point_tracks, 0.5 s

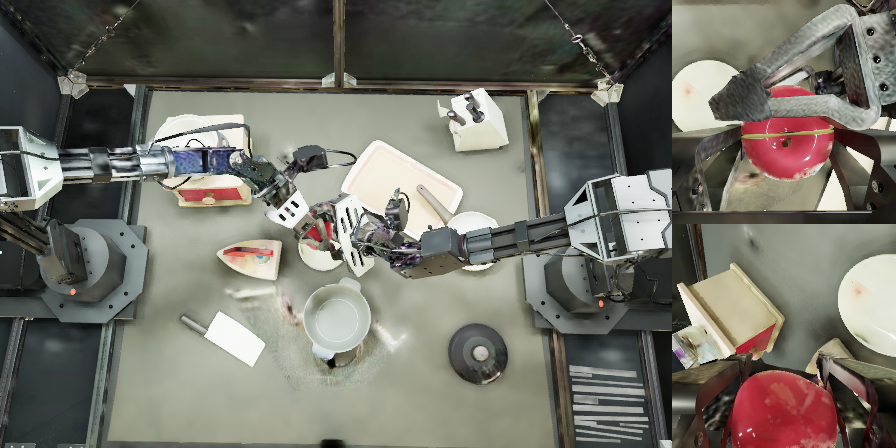R -35 -5 926, -61 -28 74, 25 82 52, 48. L -33 27 904, 61 56 57, 45 35 -82, 53. Camera 1001, 0 -28 -96
0: (359.3, 241.3, 0.837)
1: (311.5, 205.7, 0.908)
2: (321.7, 236.3, 0.943)
10: (271.7, 199.9, 0.836)
11: (326.4, 247.1, 0.874)
12: (308.9, 231.8, 0.934)

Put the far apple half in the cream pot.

0: (360.0, 240.3, 0.838)
1: (313.6, 209.4, 0.914)
2: (321.0, 231.7, 0.939)
10: (270.6, 200.9, 0.836)
11: (322.6, 245.3, 0.884)
12: (310.7, 234.7, 0.925)
